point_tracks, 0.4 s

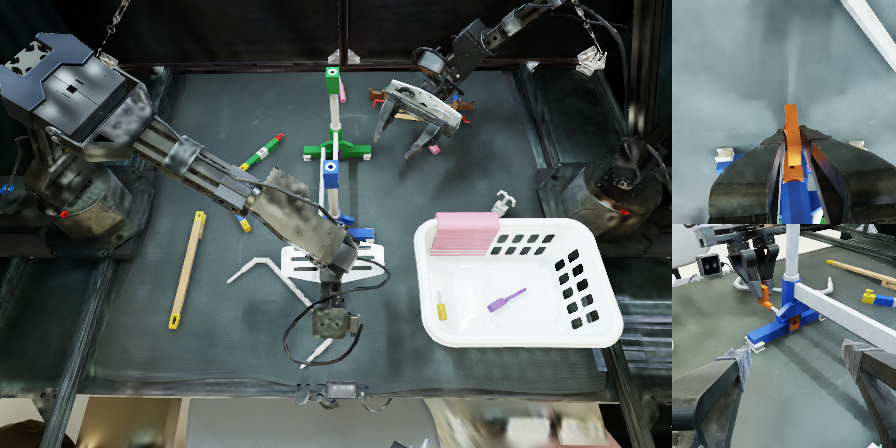R 104 -143 734, -60 74 -30, -80 -52 29, 59. L -1 69 692, 3 25 97, -100 2 3, 7. Camera 674, -2 -50 -87
0: (427.7, 102.8, 0.770)
1: (411.6, 156.0, 0.723)
2: (375.1, 135.7, 0.746)
10: (332.4, 251.2, 0.576)
11: (327.4, 263.9, 0.693)
12: (343.3, 263.7, 0.692)

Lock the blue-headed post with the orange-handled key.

0: (427.7, 102.8, 0.771)
1: (411.6, 156.0, 0.723)
2: (375.1, 135.7, 0.746)
10: (331.7, 245.7, 0.580)
11: (329.1, 259.2, 0.697)
12: (340.6, 259.0, 0.696)
